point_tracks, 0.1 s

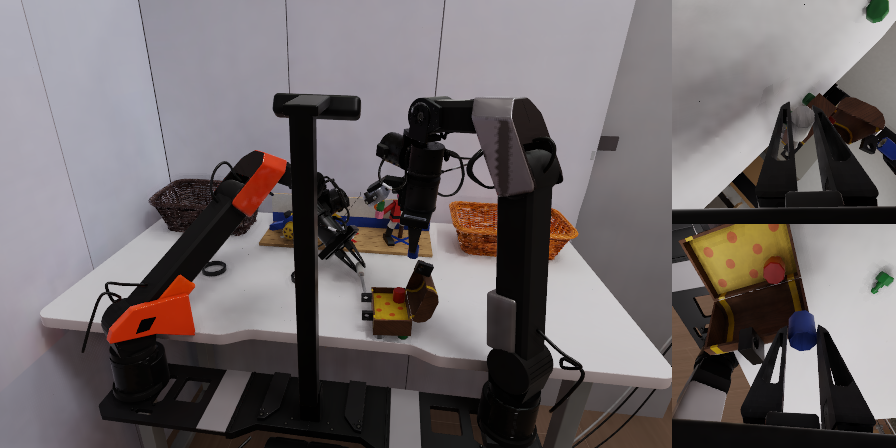R 151 41 822, -3 88 47, 33 -44 84, 21. L 54 98 978, 64 74 -22, 70 -68 -22, 15. Camera 520, 1 -91 -41
0: (421.7, 188.4, 0.766)
1: (411.8, 250.4, 0.805)
2: (415.4, 240.4, 0.839)
10: (326.5, 228.1, 1.005)
11: (364.7, 261.6, 0.974)
12: (354.0, 271.4, 0.982)

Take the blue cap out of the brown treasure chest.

0: (439.7, 185.4, 0.761)
1: (428.7, 243.8, 0.814)
2: (431.5, 238.9, 0.830)
10: (326.5, 228.1, 1.005)
11: (362.4, 263.7, 0.976)
12: (356.2, 269.3, 0.980)
